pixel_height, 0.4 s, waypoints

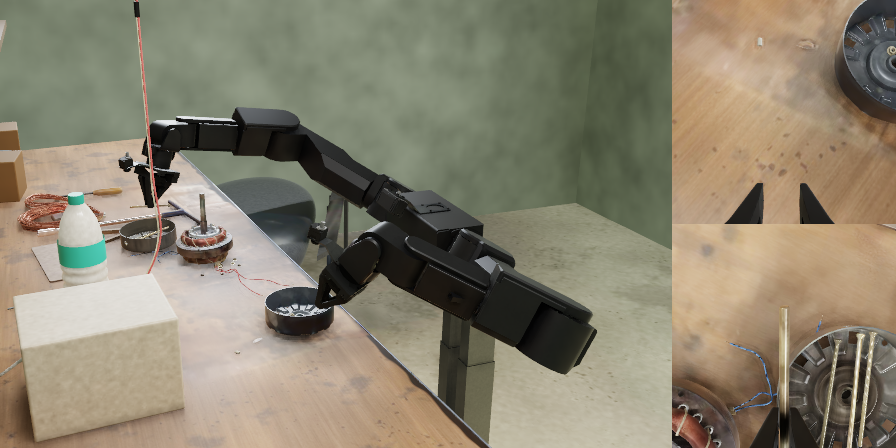R -451 610 1823, -23 95 -21, -73 -2 68, 5. L -21 608 1272, -55 77 32, 51 1 86, 18. Base. Camera 750, 0 34 94, 100 0 0

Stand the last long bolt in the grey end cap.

R148204121498513500495 L324301142500500500501 B500500500
